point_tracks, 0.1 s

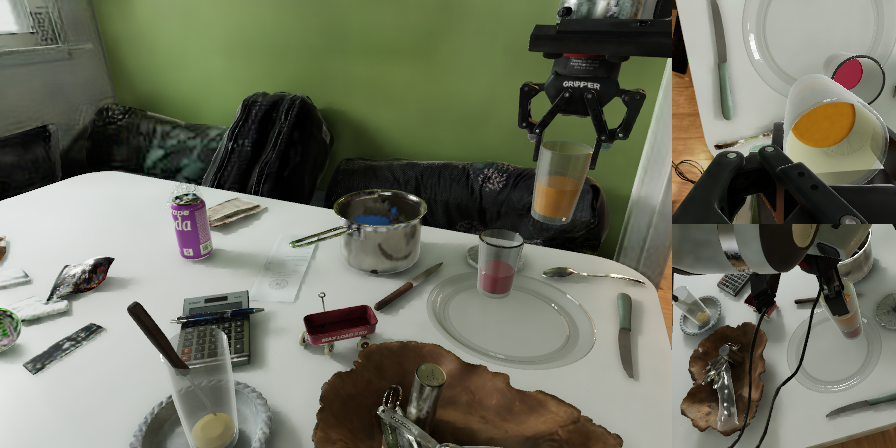R 312 -88 598, 2 89 46, -86 -22 47, 66. Camera 428, -3 -90 -43
0: (585.3, 67.6, 0.543)
1: (599.7, 164.8, 0.578)
2: (530.5, 155.1, 0.618)

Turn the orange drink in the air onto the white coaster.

0: (560.4, 63.6, 0.590)
1: (562.7, 151.9, 0.631)
2: (528.6, 148.5, 0.653)
